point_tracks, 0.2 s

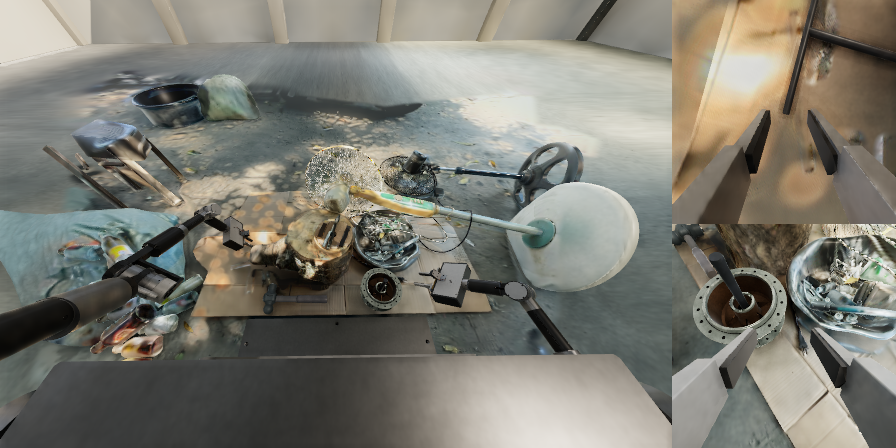R 341 224 766, -57 12 81, 58 -64 50, 45. L -465 104 1025, 35 48 80, 31 75 -58, 31. Base. Camera 953, -1 -62 -79
0: (451.2, 282.8, 0.668)
1: (416.9, 285.4, 0.750)
2: (422.6, 272.8, 0.782)
10: (233.5, 233.4, 0.929)
11: (251.0, 246.9, 1.010)
12: (250.6, 239.5, 1.040)
base: (0.000, 0.000, 0.000)

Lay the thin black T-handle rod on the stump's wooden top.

0: (451.3, 282.8, 0.668)
1: (417.0, 285.4, 0.750)
2: (422.6, 272.9, 0.782)
10: (236.1, 234.6, 0.941)
11: (253.1, 247.9, 1.023)
12: (252.6, 240.5, 1.052)
